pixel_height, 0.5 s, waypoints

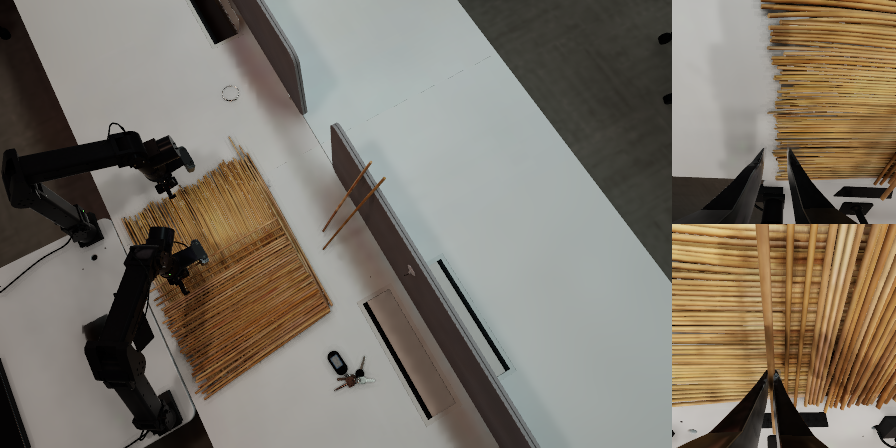R -469 1248 165, 0 100 -1, 53 -1 -85, 6. L -515 1201 426, -2 100 0, 52 1 -85, 26. Camera 1303, -1 97 24, 100 1 0

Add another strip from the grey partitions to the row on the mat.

R183275029499501499494 L168183102500500500501
